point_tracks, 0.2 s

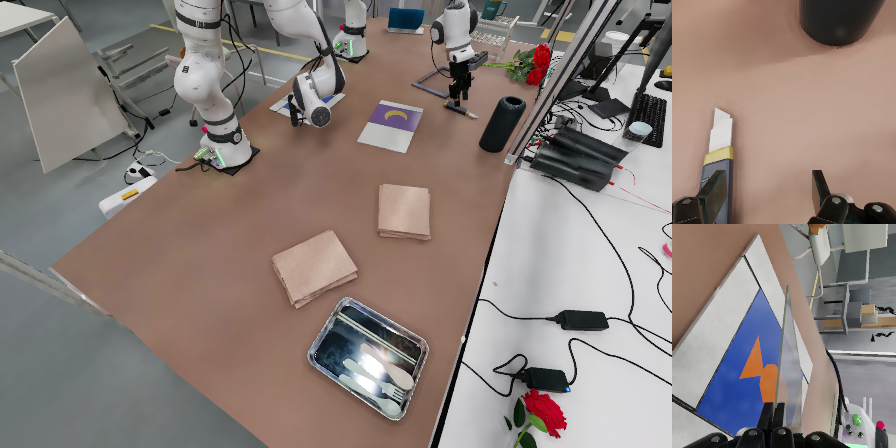R -128 -544 1262, -22 -51 83, -10 -84 -54, 5. L 548 -536 1237, 31 76 57, -68 59 -42, 65. Camera 767, -1 -59 -80
0: (311.3, 106.5, 1.162)
1: (307.7, 105.2, 1.269)
2: (306.8, 99.3, 1.255)
10: (459.6, 72.4, 1.169)
11: (456.5, 105.6, 1.219)
12: (466.1, 97.7, 1.255)

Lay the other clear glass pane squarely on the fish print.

0: (311.3, 106.7, 1.174)
1: (307.3, 108.1, 1.284)
2: (306.5, 103.3, 1.275)
10: (459.5, 72.4, 1.169)
11: (456.4, 105.7, 1.219)
12: (466.1, 97.7, 1.255)
